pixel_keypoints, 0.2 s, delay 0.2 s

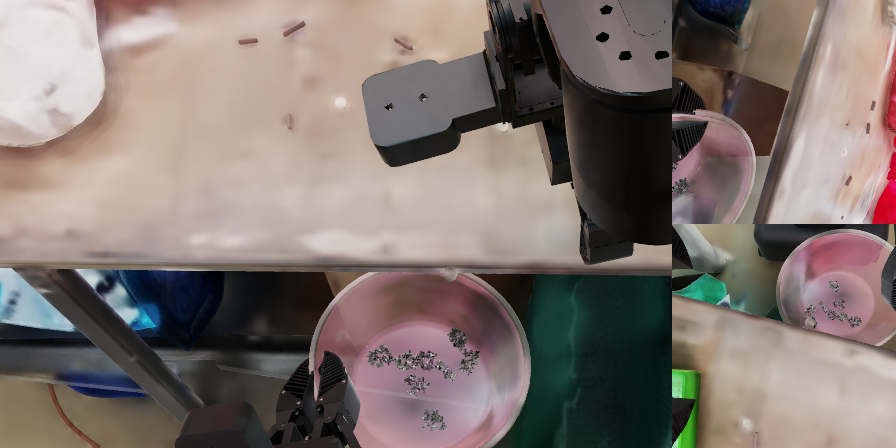R 167 -21 841, 17 41 90, -18 -88 44, 94. L -8 117 945, 15 -59 79, 92 -20 -33, 4. Camera 860, -15 -34 -93

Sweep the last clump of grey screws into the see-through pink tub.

R742326500764565500719350500 L381914475428797479405803477
